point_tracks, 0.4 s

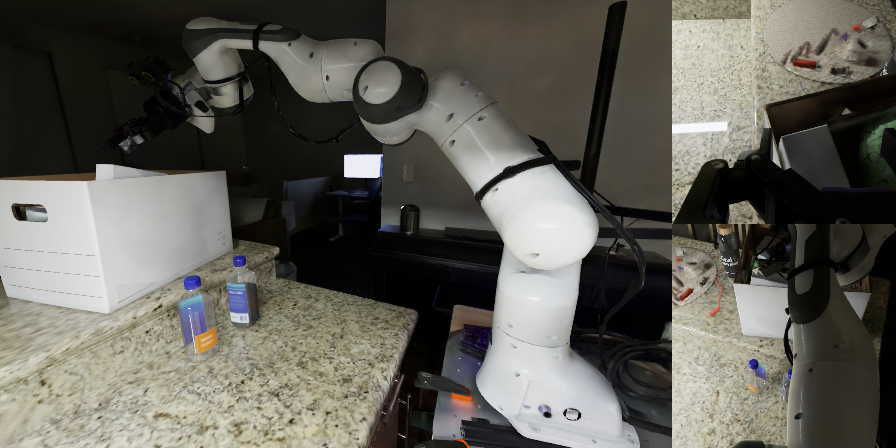R -447 -151 546, -42 75 -51, -85 -13 51, 80. Camera 407, -2 -97 -24
0: (159.2, 116.5, 0.607)
1: (125.4, 148.8, 0.520)
2: (103.9, 149.3, 0.571)

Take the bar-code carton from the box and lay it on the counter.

0: (158.4, 124.3, 0.610)
1: (126.1, 157.8, 0.524)
2: (104.1, 158.1, 0.573)
